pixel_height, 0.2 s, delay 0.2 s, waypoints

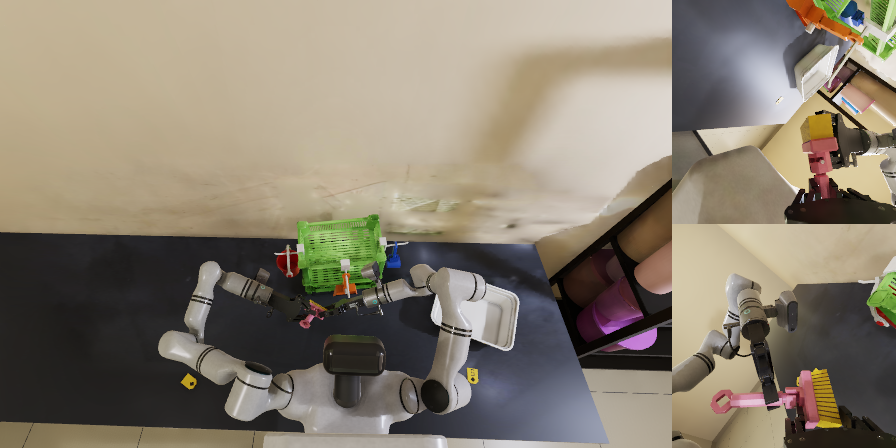R -40 1095 379, -91 39 -14, 23 76 61, 47. L -87 1051 351, 90 31 -29, 43 -66 62, 15. Camera 1422, -1 84 54, 100 1 0

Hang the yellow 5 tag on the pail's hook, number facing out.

R327311328500500500502 L310315371499500499485
